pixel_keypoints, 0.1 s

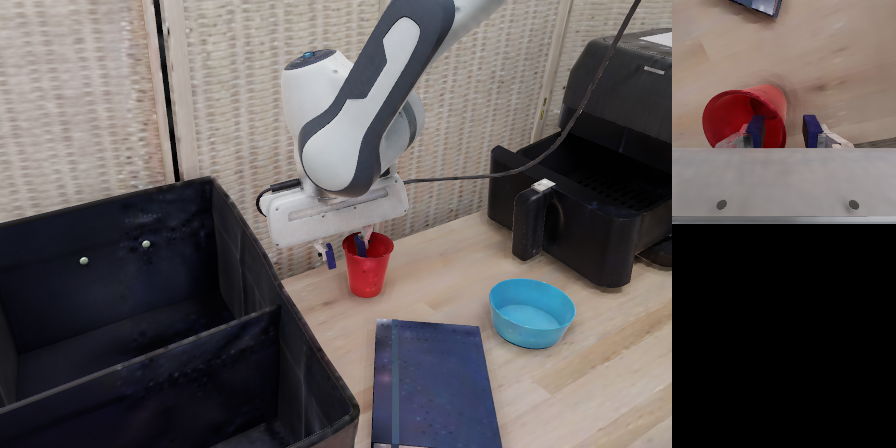R 14 46 894, 16 84 53, -96 26 -13, 36. Camera 551, 2 -87 -50

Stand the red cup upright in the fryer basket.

R498442498527540498495554499
